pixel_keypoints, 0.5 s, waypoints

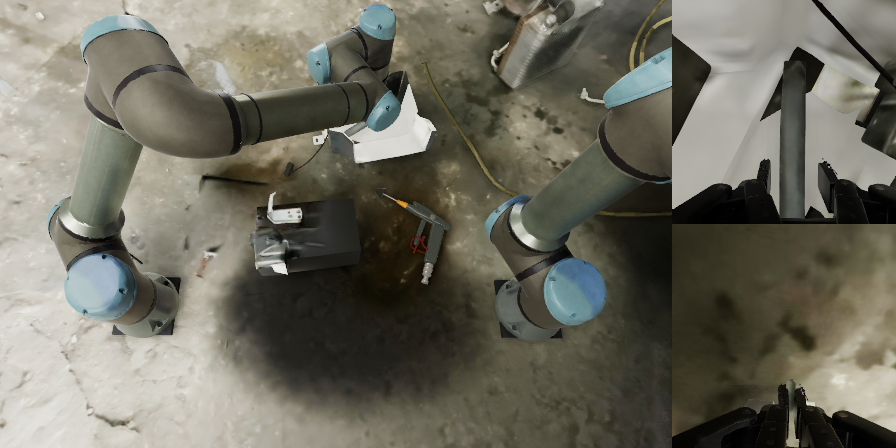R 728 -189 1036, -3 -4 100, -100 7 -2, 7. L 84 -293 1108, 0 37 93, -59 -75 30, 42. Camera 976, 0 -37 -93

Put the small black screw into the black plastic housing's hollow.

R845372434806384442798384442 L536269442525306449541332446
